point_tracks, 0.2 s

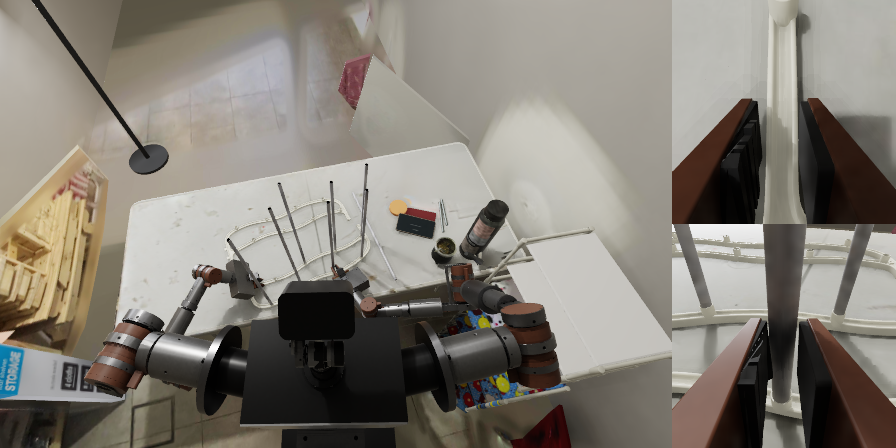R -2 183 1402, -46 -50 73, 87 -44 24, 12. L -315 243 1435, 56 27 79, 31 81 -49, 15. Camera 1366, -3 -52 -85
0: (350.0, 288.4, 1.314)
1: (332.0, 271.2, 1.398)
2: (338.8, 267.6, 1.405)
10: (236.9, 279.0, 1.340)
11: (260.5, 287.0, 1.426)
12: (258.8, 279.3, 1.443)

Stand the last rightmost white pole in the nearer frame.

0: (350.0, 288.6, 1.316)
1: (332.6, 271.2, 1.401)
2: (338.2, 268.2, 1.407)
10: (236.9, 279.0, 1.340)
11: (260.3, 286.1, 1.428)
12: (258.9, 280.0, 1.442)
